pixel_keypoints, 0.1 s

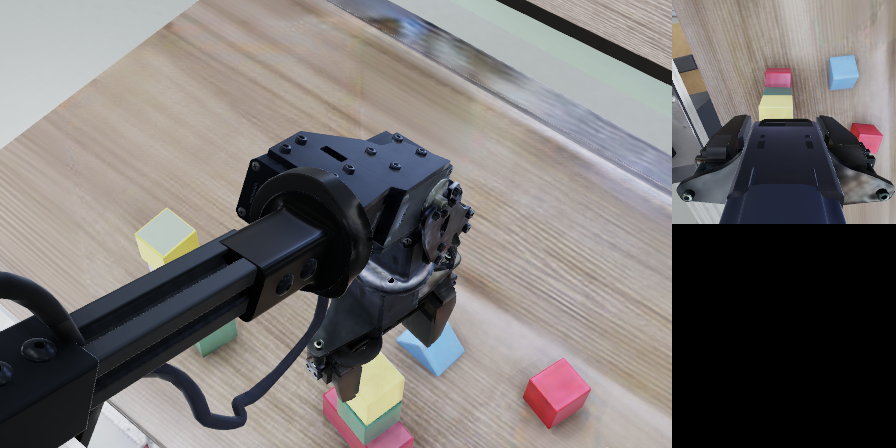R 26 72 547, -2 58 82, 79 -49 36, 50. Camera 603, 0 -57 -82

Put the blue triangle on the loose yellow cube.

R575435476510679479607574483
